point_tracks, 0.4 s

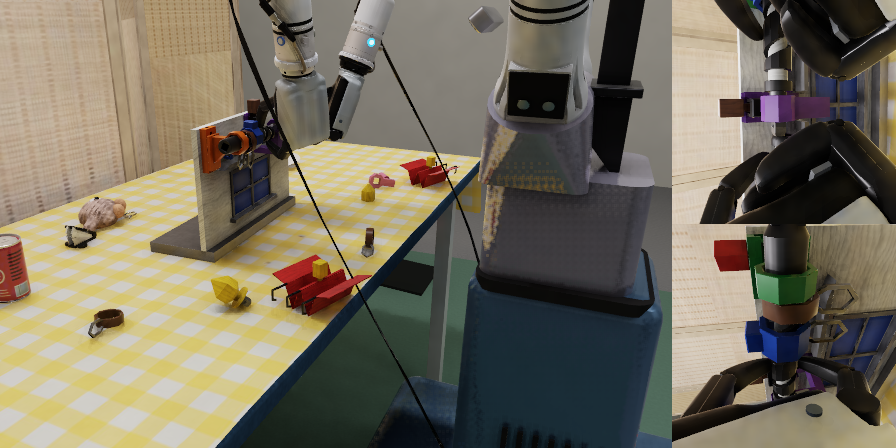R -81 -185 1042, -98 11 16, 16 94 29, 21, tips -7 77 132, -5 122 139, -14 89 85, -32 88 81, -51 93 79. L -117 -147 955, -73 19 65, 38 91 17, 22, tips 13 73 133, 16 119 139, 20 86 84, 37 87 77, 55 94 72. Camera 391, 0 -93 -35
0: (356.8, 110.5, 1.022)
1: (288.5, 108.9, 1.036)
2: (292.6, 131.7, 1.048)
3: (-0.007, 0.077, 0.132)
4: (-0.005, 0.122, 0.139)
5: (-0.014, 0.089, 0.085)
6: (-0.032, 0.088, 0.081)
7: (-0.051, 0.093, 0.079)
10: (316.9, 110.8, 0.877)
11: (269.6, 145.7, 0.958)
12: (259.4, 122.0, 0.951)
13: (0.013, 0.073, 0.133)
14: (0.016, 0.119, 0.139)
15: (0.020, 0.086, 0.084)
16: (0.037, 0.087, 0.077)
17: (0.055, 0.094, 0.072)

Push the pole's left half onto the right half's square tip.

0: (356.1, 107.9, 1.018)
1: (288.8, 115.0, 1.035)
2: (291.2, 126.2, 1.041)
10: (317.1, 106.4, 0.877)
11: (269.6, 137.0, 0.959)
12: (264.3, 125.8, 0.956)
17: (0.056, 0.094, 0.073)
